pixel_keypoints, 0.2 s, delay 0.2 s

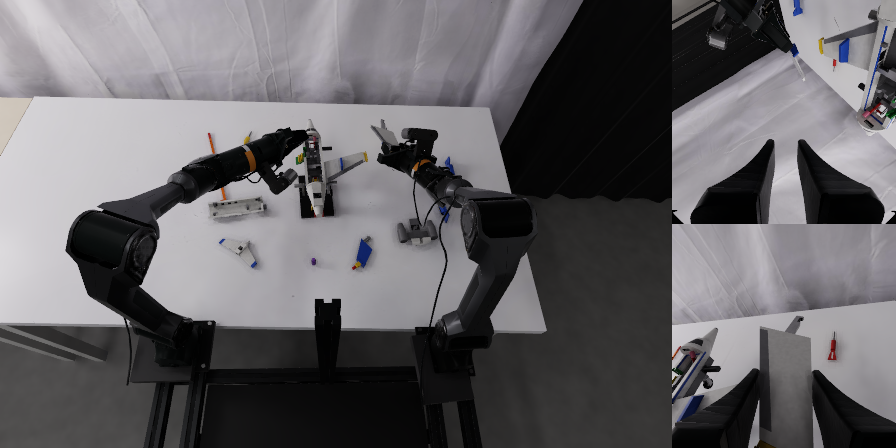R 150 -198 991, -39 -55 74, 90 -4 44, 43. L -82 -192 859, 74 -42 52, -49 19 85, 19. Camera 918, 2 -49 -87

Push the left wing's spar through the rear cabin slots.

R575410451540377455546379439 L417392494459371491468365483
